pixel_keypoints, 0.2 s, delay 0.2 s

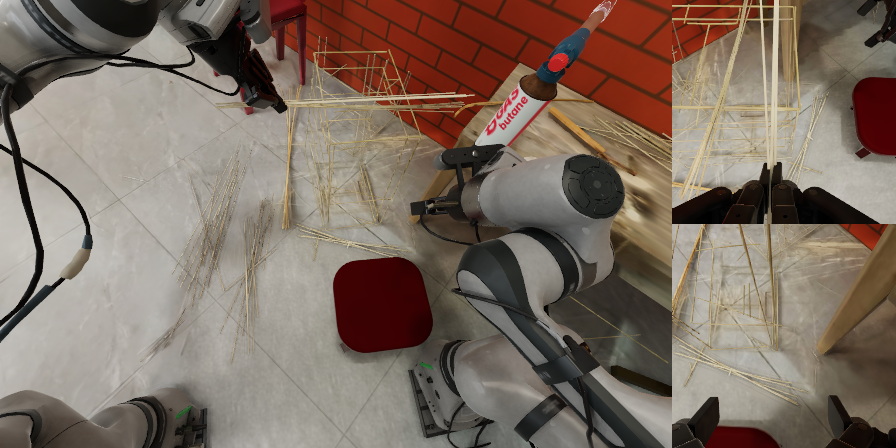R 224 -40 638, -13 -1 99, 98 -12 13, 89. L -111 -232 545, 47 32 82, 15 89 -44, 6. Camera 919, 8 -45 -89

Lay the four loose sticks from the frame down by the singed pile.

L361244470418325474418314470
